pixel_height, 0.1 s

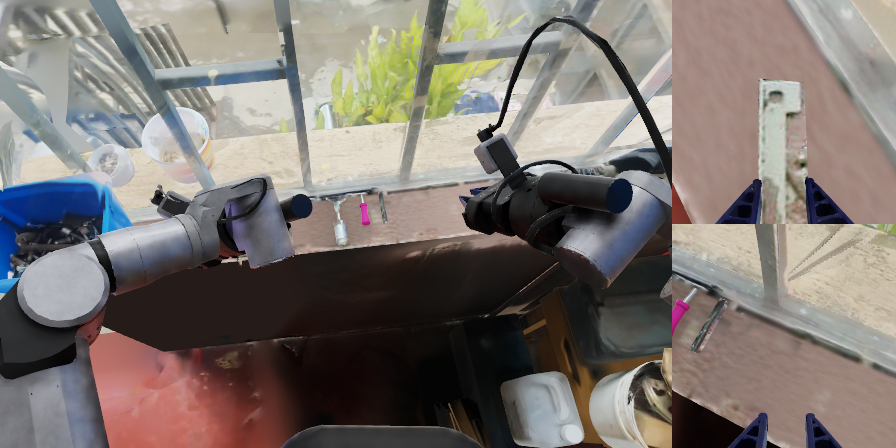R 205 704 348, -35 75 56, 85 0 53, 21. L -264 838 325, -57 79 23, 38 0 93, 24. Camera 850, -1 92 39, 100 2 0

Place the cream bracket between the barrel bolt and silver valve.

R469195146500500500501 L201238022500500500476
